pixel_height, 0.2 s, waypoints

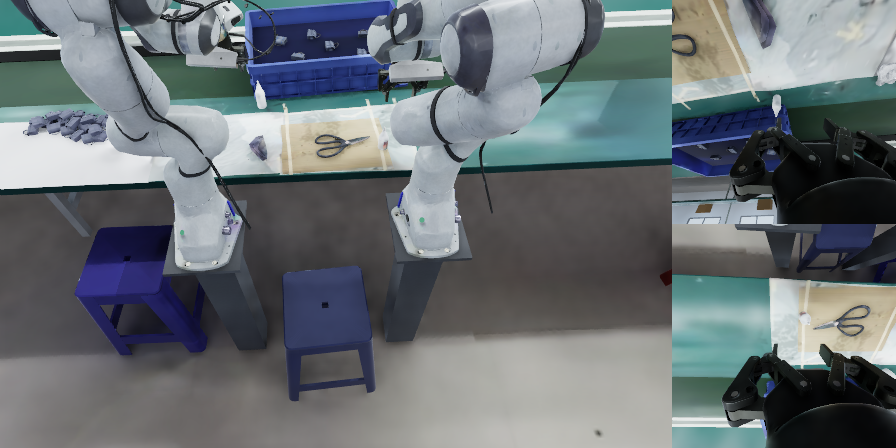R 178 756 1015, 0 99 12, -100 1 -8, 74. L -334 726 1130, 1 92 39, -100 -2 6, 75. Camera 934, -1 80 59, 100 1 0

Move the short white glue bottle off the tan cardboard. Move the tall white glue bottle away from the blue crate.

R387120110488503501494 L248077146495504499494
